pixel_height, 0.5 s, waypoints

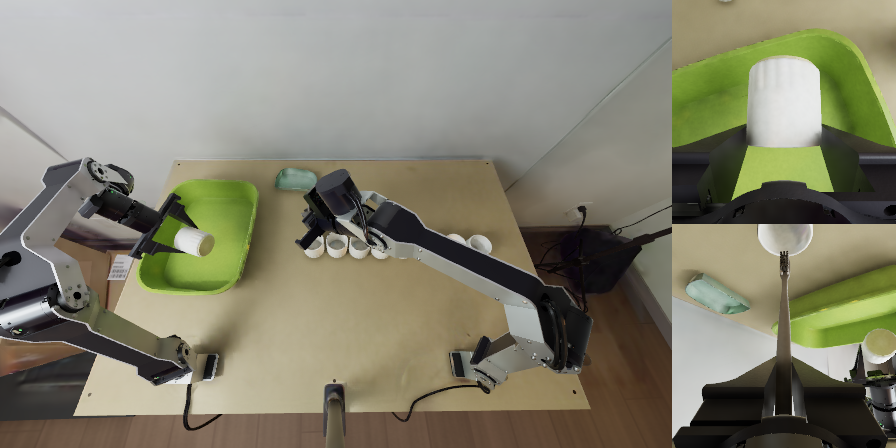R -65 488 278, -61 64 46, -60 0 -80, 9. L -373 570 246, 51 85 -10, -31 8 -95, 61. Camera 702, 1 89 46, 100 -1 0

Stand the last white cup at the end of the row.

R306214214500500500491 L206235146542560483459
